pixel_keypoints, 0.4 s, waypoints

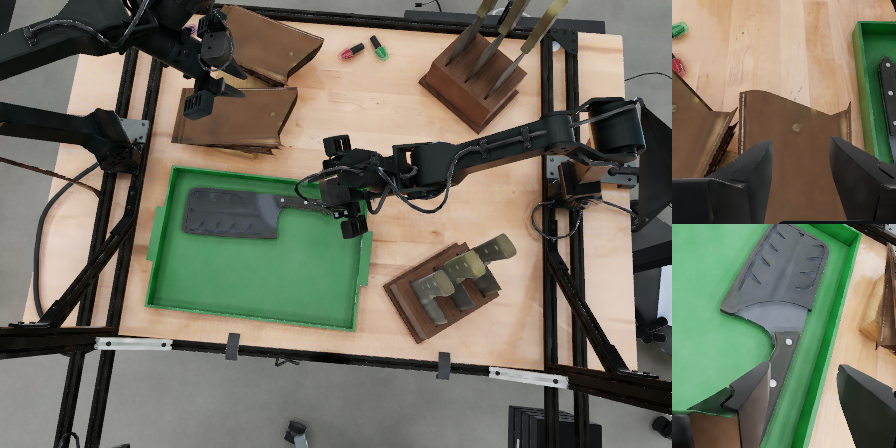R -37 -61 888, -76 8 64, -20 -97 -12, 33. L -168 -244 832, 63 22 75, -9 97 -21, 28. Camera 967, 1 -20 -98

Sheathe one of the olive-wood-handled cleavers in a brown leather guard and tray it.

R555424454510462474494423458 L345243500
